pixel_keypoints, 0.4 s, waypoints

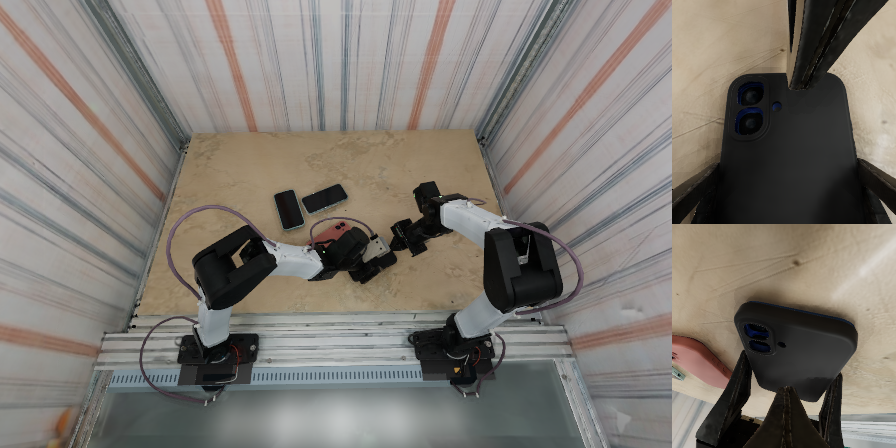R 158 73 874, -55 46 70, 44 87 -23, 0. L 110 106 900, 64 8 76, 44 77 -45, 75. Camera 849, 0 -50 -87

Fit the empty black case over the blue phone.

R576518522546539520549548520 L510559516542571516530541506
